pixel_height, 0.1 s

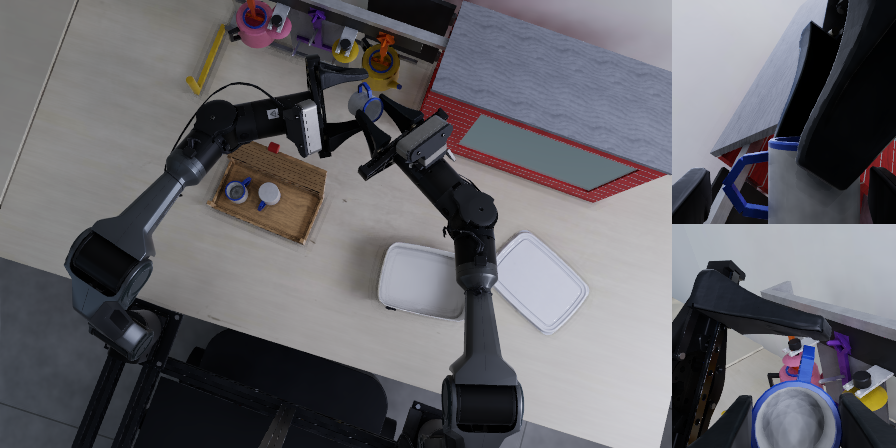R 56 901 285, -63 12 77, 77 21 60, 40. L 37 909 304, 97 10 23, 10 69 -72, 76. Camera 1232, 0 99 12, 100 0 0

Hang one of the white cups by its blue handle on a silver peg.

R375111331500500500489 L361101323500500500498
